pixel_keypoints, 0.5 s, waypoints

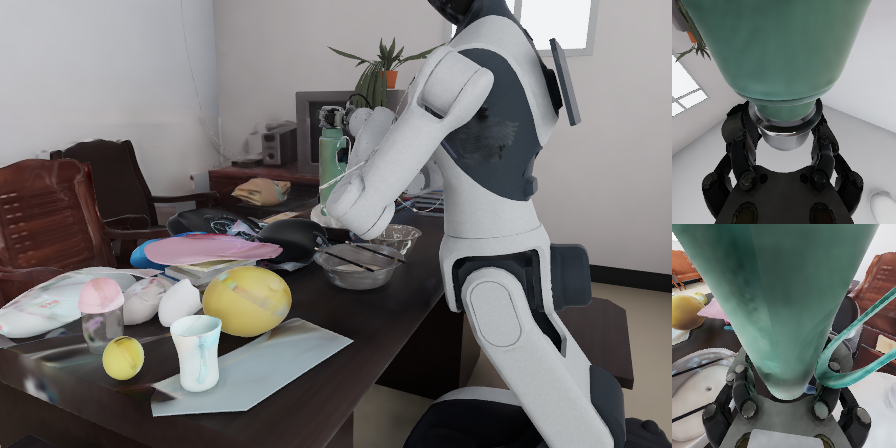R -18 -102 1490, -96 13 -23, -26 -25 93, 89. L -14 -312 1437, -46 -31 83, -88 11 -45, 71. Camera 493, 0 -97 -26

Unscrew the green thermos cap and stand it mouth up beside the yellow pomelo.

R532442500497452513492446488 L516338497487329503503329491
